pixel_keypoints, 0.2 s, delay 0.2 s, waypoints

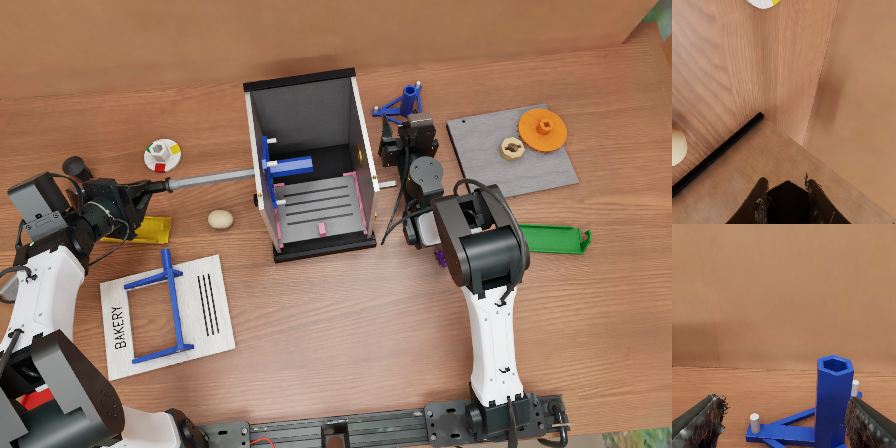R 128 -212 979, -16 -92 35, 99 -14 7, 54. L -335 -62 864, 39 -50 78, -13 -86 -49, 18. Camera 947, -1 -34 -94

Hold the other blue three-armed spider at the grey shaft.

R583428530556355539594352535 L259498500308436503314459499
